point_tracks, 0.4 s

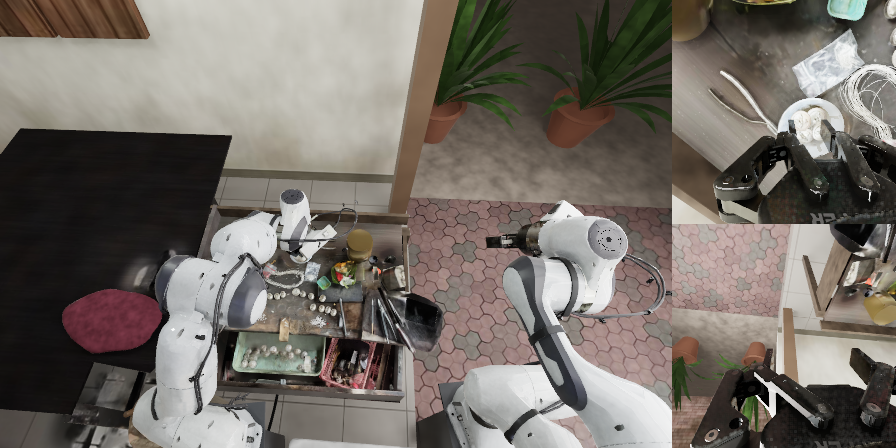R 444 43 950, -3 5 100, -100 8 -4, 88. L -120 100 1355, 2 53 84, -69 62 -38, 35. Camera 1240, -2 -54 -84
0: (532.5, 240.1, 0.830)
1: (526.2, 238.9, 0.952)
2: (485.9, 242.1, 0.948)
10: (300.5, 234.5, 1.253)
11: (298.5, 255.8, 1.344)
12: (309.1, 246.1, 1.365)

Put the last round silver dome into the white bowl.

10: (297.1, 248.4, 1.220)
11: (295.3, 269.4, 1.311)
12: (306.2, 259.1, 1.332)
